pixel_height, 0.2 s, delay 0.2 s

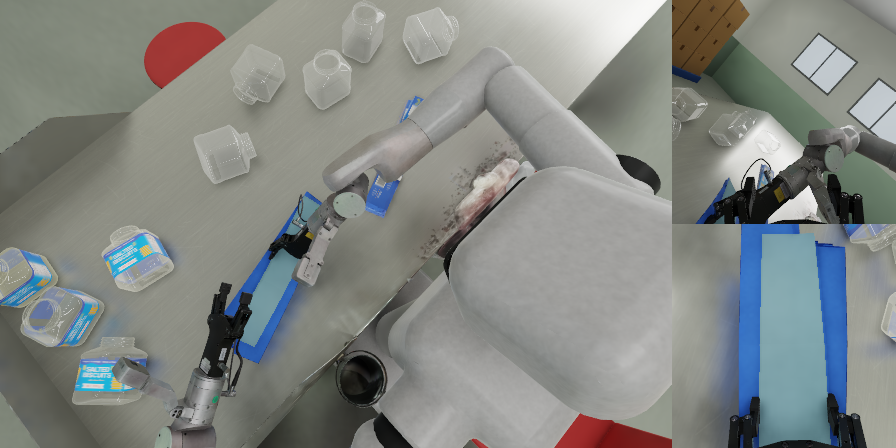R -114 854 171, -57 74 -37, -81 -42 40, 60. L -178 670 72, 27 -15 95, 66 -69 -30, 70. Camera 959, 0 96 29, 100 0 0

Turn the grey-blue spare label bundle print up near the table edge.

R301245149520461540460 L248272268488528481500
